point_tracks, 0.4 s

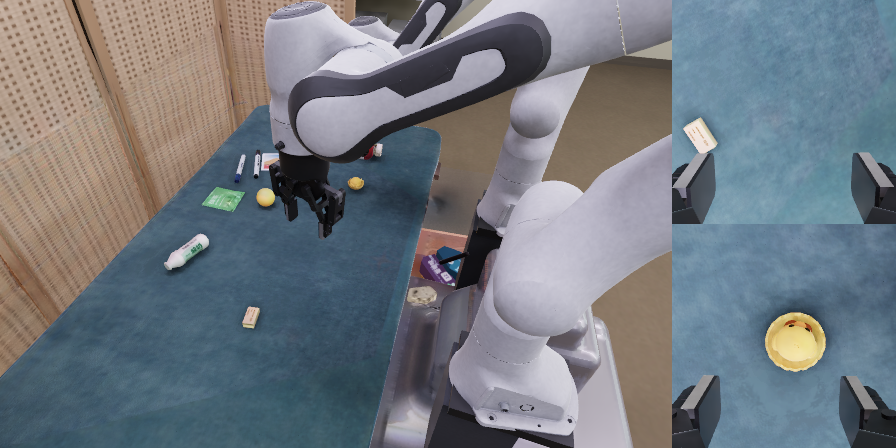R 53 -212 1191, -2 73 68, 74 47 -48, 55. L -47 -4 724, 0 75 66, 78 42 -46, 63. Camera 767, 0 -75 -66
0: (357.8, 106.5, 1.110)
1: (345.1, 141.5, 1.209)
2: (365.8, 152.0, 1.173)
10: (304.9, 160.7, 0.644)
11: (327.1, 232.2, 0.704)
12: (289.7, 211.6, 0.743)

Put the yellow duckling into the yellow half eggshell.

0: (359.4, 108.1, 1.110)
1: (347.2, 144.0, 1.208)
2: (368.5, 153.7, 1.170)
10: (304.7, 160.7, 0.644)
11: (326.9, 232.2, 0.704)
12: (289.6, 211.6, 0.743)
